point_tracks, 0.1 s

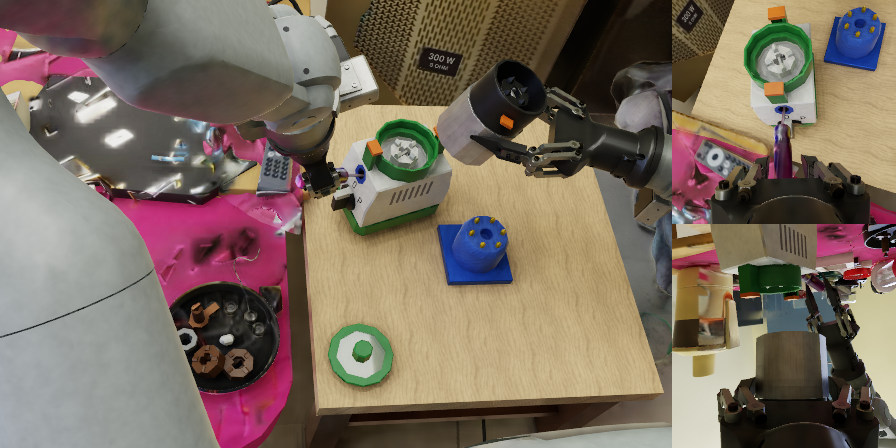R 165 -123 828, -96 -27 3, -24 78 -57, 75. L -21 -54 905, 8 25 96, 37 89 -26, 35. Camera 869, 14 -51 -85
0: (588.1, 143.3, 0.824)
1: (489.1, 85.7, 0.855)
2: (478.2, 145.1, 0.800)
10: (307.8, 144.8, 0.790)
11: (327.1, 199.5, 0.898)
12: (310.9, 160.1, 0.913)

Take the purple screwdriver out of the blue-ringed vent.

0: (588.2, 143.3, 0.824)
1: (485.7, 101.0, 0.848)
2: (482.1, 127.8, 0.809)
10: (308.1, 144.9, 0.790)
11: (322.2, 186.9, 0.903)
12: (316.3, 172.6, 0.908)
